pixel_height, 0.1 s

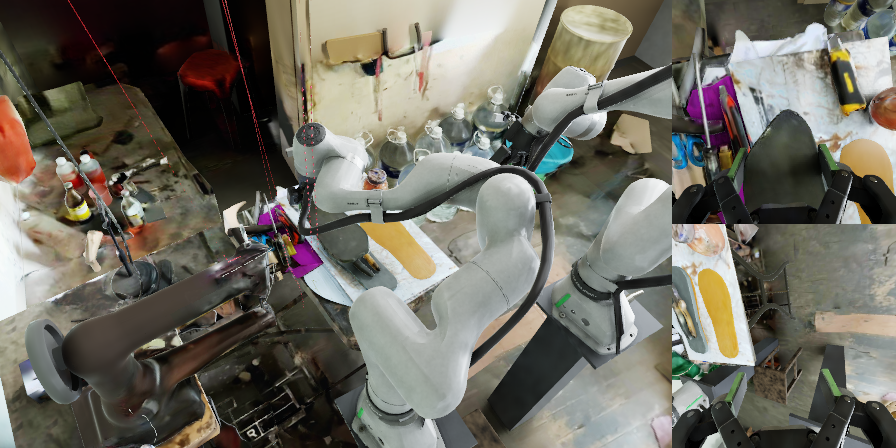R 462 993 962, -38 91 -14, 80 41 43, 90. L -59 1066 934, -2 97 26, 93 -8 37, 85. Camera 1173, 0 78 62, 100 -1 0

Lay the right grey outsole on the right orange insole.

R497177180500500500501 L322201106497499509482
